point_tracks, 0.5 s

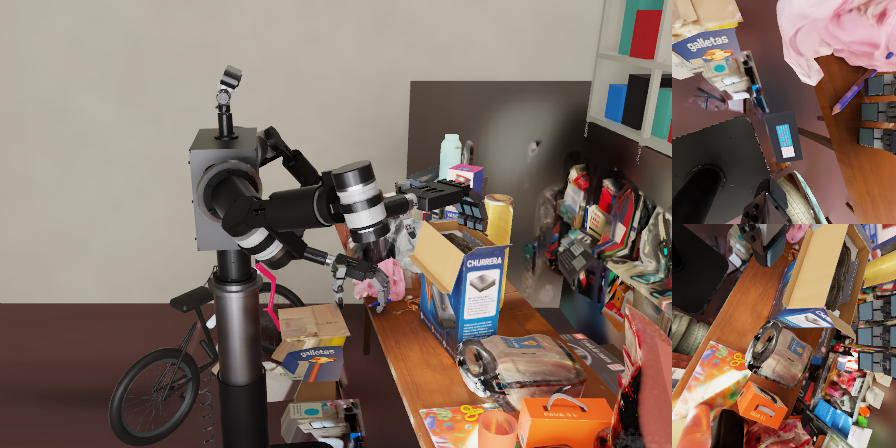R 255 19 1560, 2 91 42, -100 -1 7, 114, tips -112 -40 144, -161 -173 131, -137 -196 131, -109 -214 123. L 61 288 2129, -22 94 26, 88 7 48, 114, tips -110 44 143, -159 172 129, -134 193 124, -109 213 113. Base. Camera 1027, 0 -94 -34
0: (434.7, 188.7, 1.510)
1: (458.3, 231.3, 1.555)
2: (407.0, 231.0, 1.564)
3: (-0.112, -0.040, 0.144)
4: (-0.161, -0.173, 0.131)
5: (-0.137, -0.196, 0.131)
6: (-0.109, -0.214, 0.123)
10: (360.8, 273.4, 2.097)
11: (368.8, 304.1, 2.161)
12: (336.7, 303.7, 2.097)
13: (-0.110, 0.044, 0.143)
14: (-0.159, 0.172, 0.129)
15: (-0.134, 0.193, 0.124)
16: (-0.109, 0.213, 0.113)
base: (0.000, 0.000, 0.000)

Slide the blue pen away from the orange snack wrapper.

0: (434.7, 188.6, 1.510)
1: (458.3, 231.2, 1.555)
2: (407.0, 230.9, 1.564)
5: (-0.136, -0.195, 0.131)
10: (354.0, 275.7, 2.080)
11: (362.1, 306.5, 2.144)
12: (329.9, 306.4, 2.078)
15: (-0.134, 0.194, 0.125)
